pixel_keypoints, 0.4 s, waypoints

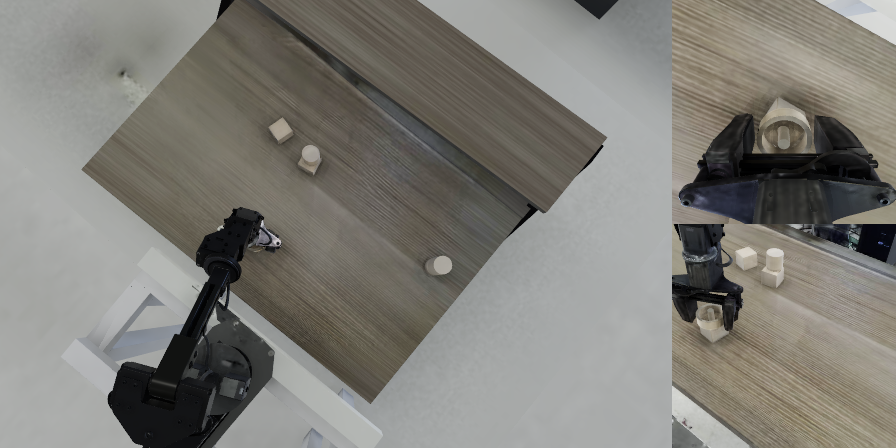R -134 27 971, -1 11 99, -97 -23 2, 47. Camera 1007, 0 -11 -99

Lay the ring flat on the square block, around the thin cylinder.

R406511475439529478396514478
